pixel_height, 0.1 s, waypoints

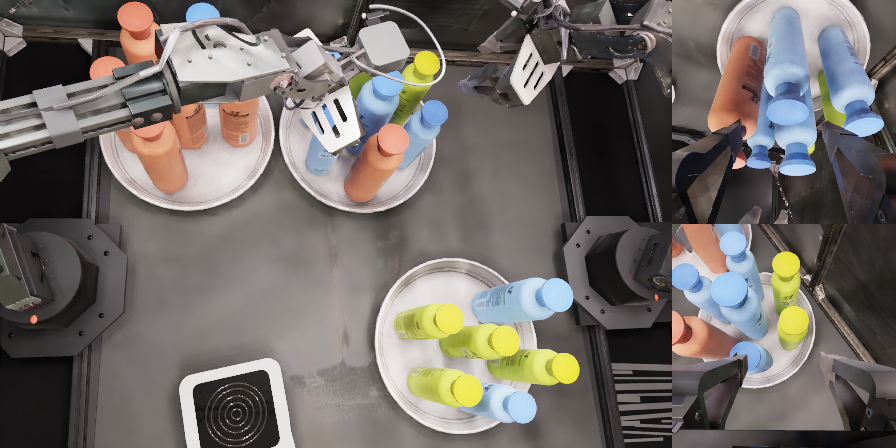R 297 588 377, -48 83 29, 52 0 85, 65. L 112 629 315, 45 87 21, -42 0 91, 64. Camera 846, 17 96 24, 99 -17 0

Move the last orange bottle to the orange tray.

R476067258500500501501 L374118255503505493501
